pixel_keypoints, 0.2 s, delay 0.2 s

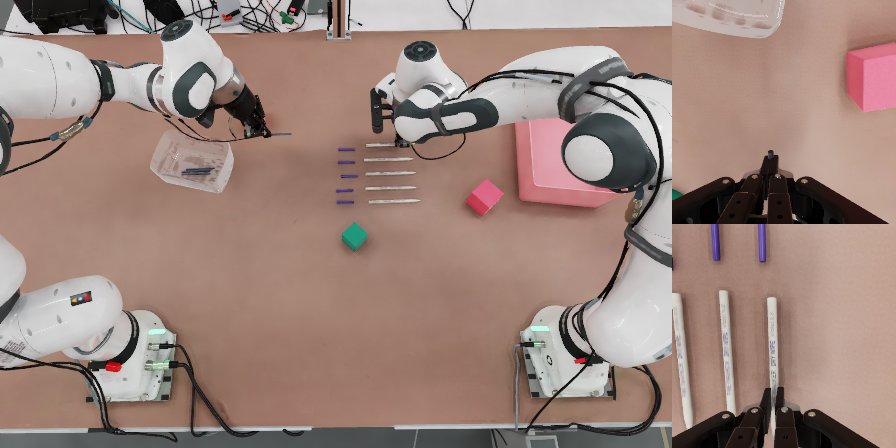R 185 -241 1179, 1 36 93, -3 -93 36, 9. L -186 -242 1068, 33 36 87, 0 -92 39, 4. Camera 1040, -1 -36 -93

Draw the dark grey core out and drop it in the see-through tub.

R567345500561392497560372503 L345334482371371487370379490
